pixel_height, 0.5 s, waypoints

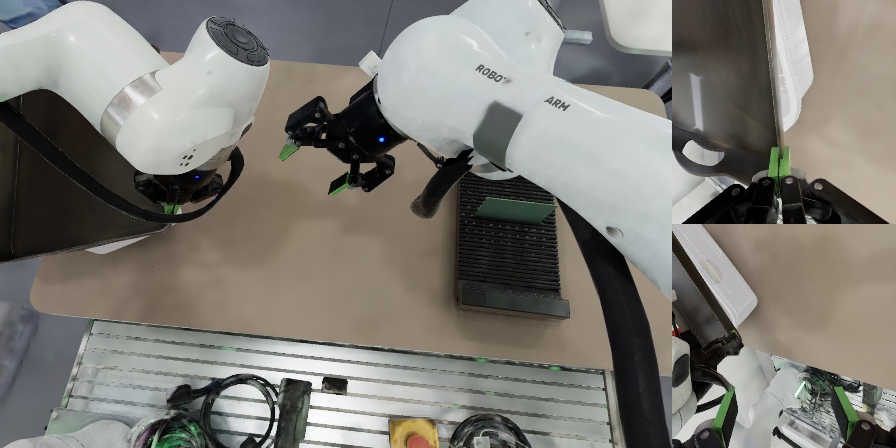R -40 541 297, -67 74 -10, 73 62 -28, 83. L -263 629 284, -49 86 -14, 84 50 22, 3. Camera 762, 0 93 37, 100 0 0

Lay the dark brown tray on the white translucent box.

R307172221500500500501 L179197134500489500497
